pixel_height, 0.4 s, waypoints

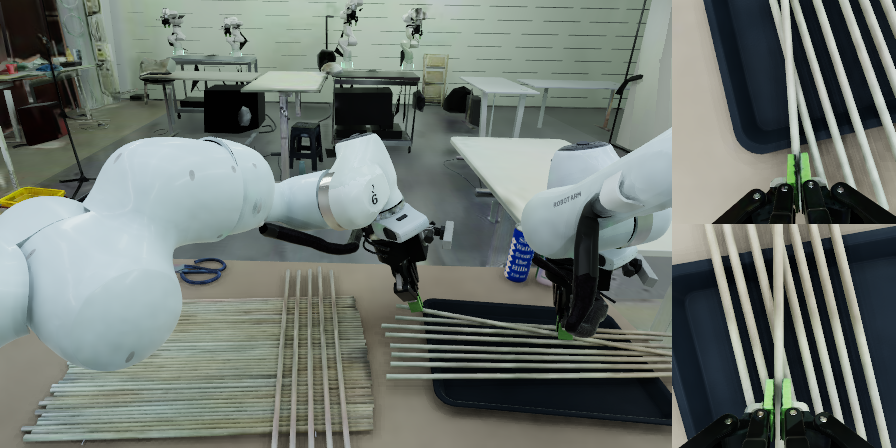R 428 508 598, 17 99 -4, -26 0 -97, 6. L 167 506 667, 37 92 -10, -27 0 -96, 6. Camera 554, 1 45 89, 100 -2 0

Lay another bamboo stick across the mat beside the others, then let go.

R568321069500500500494 L417295069499501500494
